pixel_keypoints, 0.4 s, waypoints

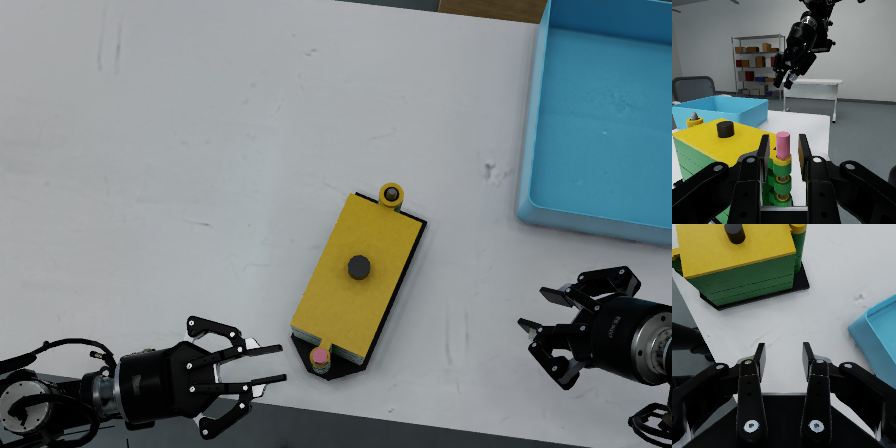R 224 96 824, -41 -8 91, 62 -76 21, 40. L -69 155 834, 98 -17 1, 17 95 -25, 29. Camera 1019, 0 -25 -97

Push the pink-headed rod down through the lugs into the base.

R784666500689660501716600500 L308744488419750489412677490
